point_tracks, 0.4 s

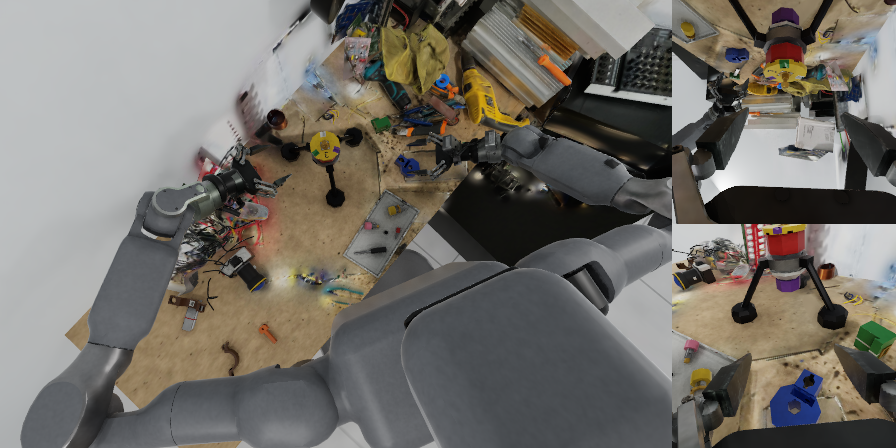R 214 -192 1028, -91 4 42, 1 -99 12, 81. L -138 -155 853, 65 -45 62, -60 -80 5, 87. Camera 1094, 0 -12 -99
0: (451.2, 153.9, 0.978)
1: (408.9, 175.8, 1.022)
2: (408.4, 142.5, 1.034)
10: (239.6, 178.7, 0.779)
11: (266.9, 143.4, 0.855)
12: (292.7, 178.1, 0.851)

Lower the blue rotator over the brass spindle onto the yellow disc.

0: (463.8, 152.5, 0.998)
1: (423.3, 176.4, 1.046)
2: (420.6, 144.1, 1.058)
10: (239.6, 178.6, 0.779)
11: (266.8, 143.2, 0.856)
12: (292.8, 178.3, 0.851)
